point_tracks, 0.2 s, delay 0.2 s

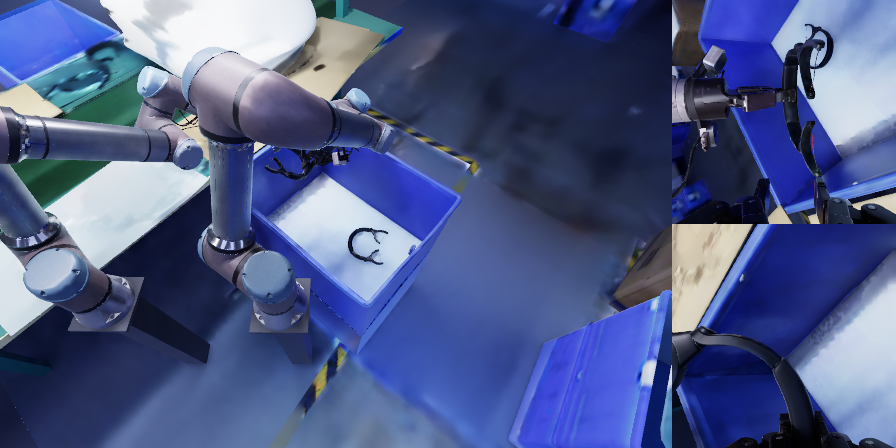R -101 -206 1167, -56 52 65, 82 23 52, 21. L -265 -320 1046, 64 10 76, -72 43 55, 39. Camera 941, 0 -53 -85
0: (325.6, 142.9, 1.089)
1: (302.4, 164.0, 1.156)
2: (312.4, 167.7, 1.178)
10: (218.0, 109.7, 0.954)
11: (247.2, 128.9, 1.062)
12: (258.0, 117.7, 1.029)

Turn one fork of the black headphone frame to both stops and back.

0: (328.0, 135.8, 1.052)
1: (302.9, 156.9, 1.116)
2: (307.6, 160.1, 1.125)
10: (232.6, 113.1, 0.980)
11: (261.5, 131.1, 1.084)
12: (271.6, 119.3, 1.049)
